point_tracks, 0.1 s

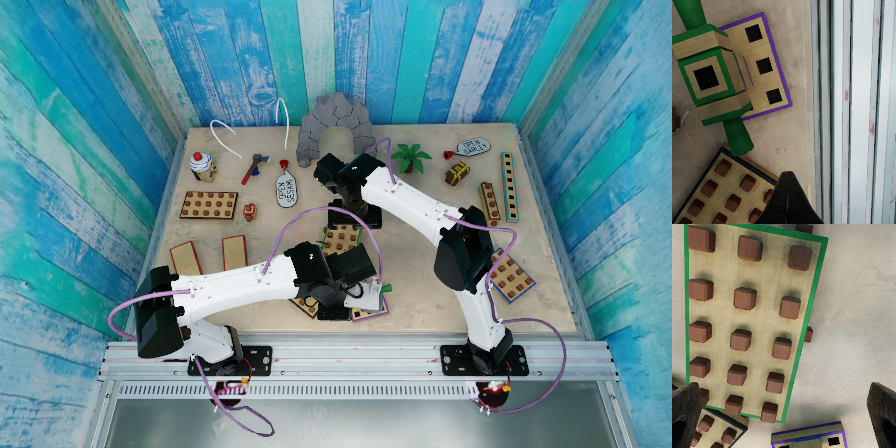R 47 4 938, 3 40 92, 100 -2 -3, 81. L 17 186 829, 25 46 85, -5 88 -46, 0. Camera 943, -2 -49 -87
0: (355.2, 204.8, 0.828)
1: (334.6, 226.0, 0.940)
2: (374.4, 225.3, 0.937)
10: (329.6, 290.0, 0.727)
11: (343.5, 310.9, 0.825)
12: (343.9, 302.1, 0.834)

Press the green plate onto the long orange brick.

0: (355.1, 204.8, 0.828)
1: (334.6, 225.9, 0.940)
2: (374.4, 225.3, 0.937)
10: (340.4, 273.7, 0.750)
11: (343.9, 294.5, 0.853)
12: (345.2, 286.2, 0.862)
